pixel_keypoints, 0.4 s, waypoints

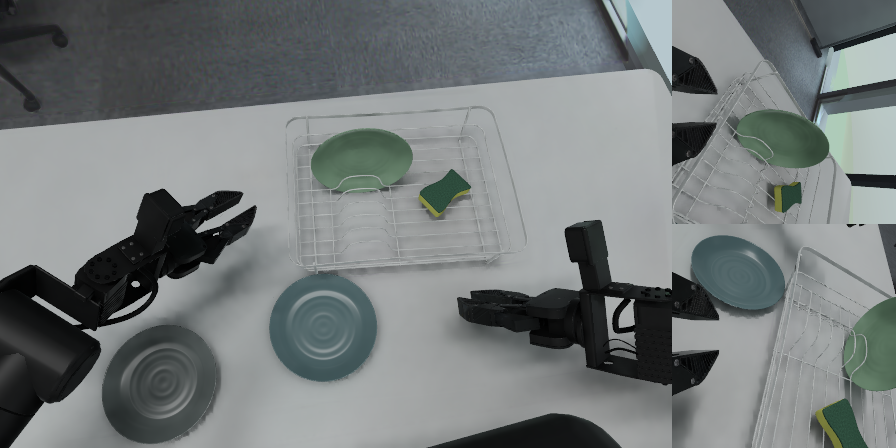R 210 118 699, -60 0 80, 78 -21 58, 29. L -148 -27 723, 56 -43 70, 71 69 -14, 28. Camera 819, 0 -41 -91

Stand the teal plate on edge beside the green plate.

R649655582571646553586650553 L276664358358609400330580405
